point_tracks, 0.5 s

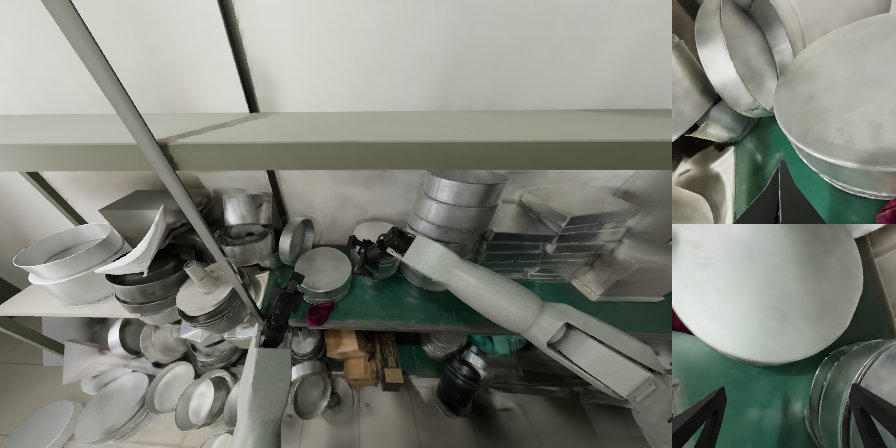R 86 150 727, -50 47 72, 28 -71 65, 88. L -164 222 693, 0 -26 96, 89 44 12, 0. Base. Camera 730, -1 -80 -60
0: (378.8, 251.4, 0.640)
1: (355.2, 275.1, 0.692)
2: (360.8, 251.6, 0.762)
10: (282.6, 306.6, 0.577)
11: (293.9, 285.3, 0.694)
12: (289.0, 283.1, 0.692)
base: (0.000, 0.000, 0.000)

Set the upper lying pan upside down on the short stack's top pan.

0: (378.6, 254.0, 0.653)
1: (355.9, 277.6, 0.704)
2: (360.8, 253.8, 0.775)
10: (275.9, 295.7, 0.599)
11: (290.2, 278.1, 0.716)
12: (285.2, 276.4, 0.716)
